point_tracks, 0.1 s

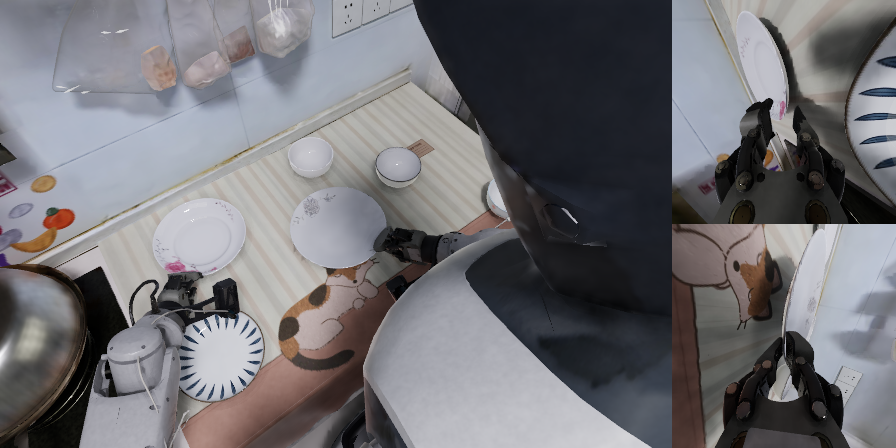R 92 40 861, -80 -9 60, -41 -65 -64, 4. L -304 122 819, -5 -37 93, 4 93 37, 25. Camera 815, 0 -54 -84
0: (430.2, 249.2, 0.789)
1: (380.4, 245.6, 0.869)
2: (376.6, 238.8, 0.853)
10: (169.3, 317.0, 0.707)
11: (191.1, 292.5, 0.827)
12: (187.4, 273.4, 0.810)

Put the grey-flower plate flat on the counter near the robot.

0: (430.2, 248.0, 0.787)
1: (379.7, 243.4, 0.865)
2: (376.7, 237.7, 0.852)
10: (169.3, 316.9, 0.707)
11: (191.2, 292.2, 0.827)
12: (187.5, 273.6, 0.811)
